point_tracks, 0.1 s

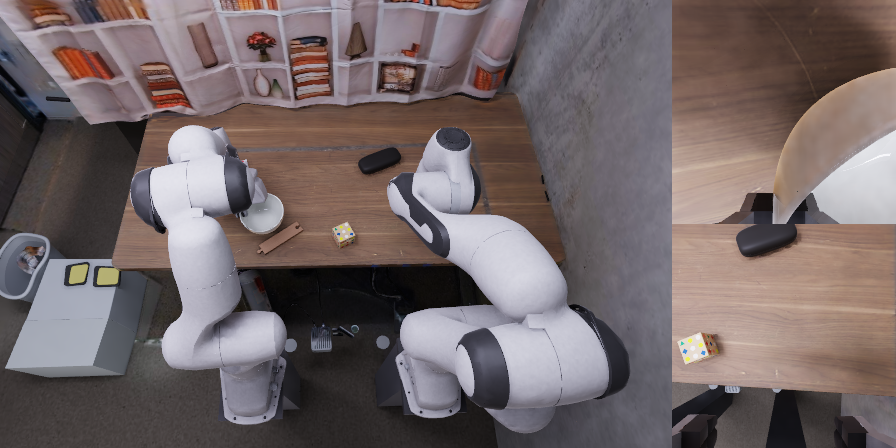R 229 -63 1085, -2 39 92, 100 -5 5, 67. L -304 -34 1323, 20 83 52, 98 -12 -18, 6. Camera 1239, 1 -46 -89
0: (433.8, 177.9, 0.974)
1: (406.6, 201.0, 1.083)
2: (439.0, 199.3, 1.087)
10: (229.1, 180.5, 1.260)
11: (245.3, 212.9, 1.321)
12: (237.8, 213.9, 1.325)

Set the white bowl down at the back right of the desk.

0: (413.1, 174.4, 1.028)
1: (388.5, 191.9, 1.139)
2: (415.6, 191.8, 1.145)
10: (236.7, 165.8, 1.225)
11: (252.0, 200.2, 1.284)
12: (246.0, 201.1, 1.288)
